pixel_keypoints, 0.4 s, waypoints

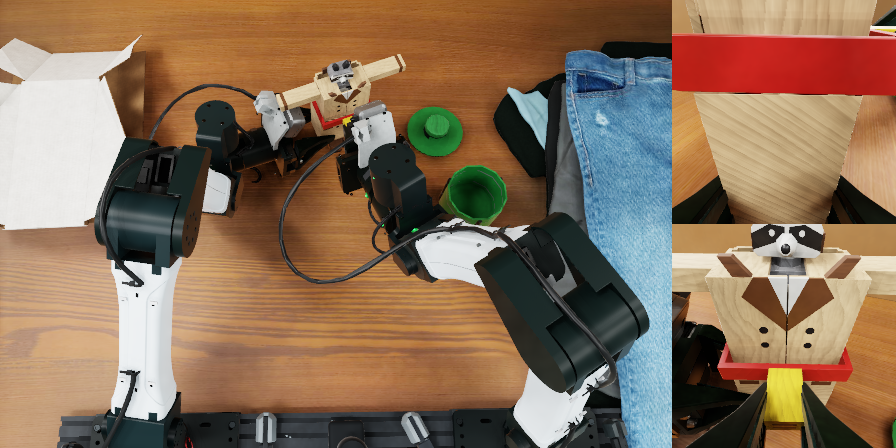R 26 -143 855, -34 -73 59, 93 -33 13, 19. L -22 -159 929, 92 -32 24, 38 88 -28, 46. Camera 866, 2 -32 -95

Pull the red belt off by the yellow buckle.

R561481469519398472536388470 L418388499493378501481336498
